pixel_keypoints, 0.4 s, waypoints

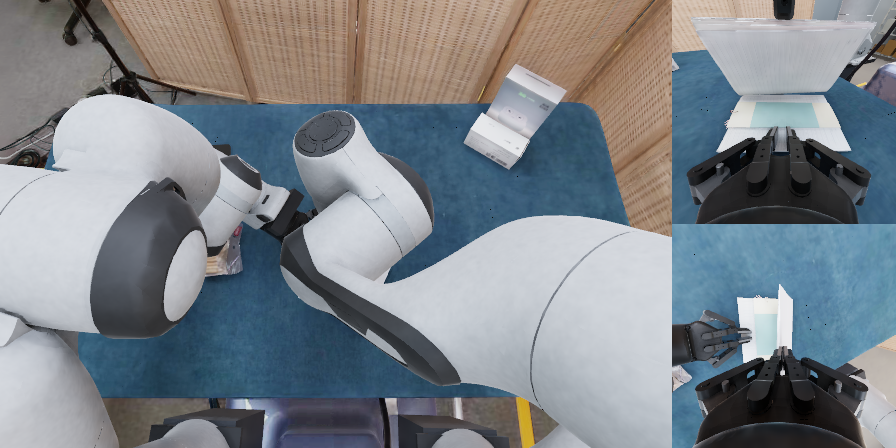R 49 44 703, 19 43 88, 89 31 -34, 1. L -22 61 849, 74 55 38, -45 83 -33, 15. Camera 837, 0 -38 -93

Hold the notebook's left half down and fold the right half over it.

R500488525509532517517537520 L436485485476541488482525485
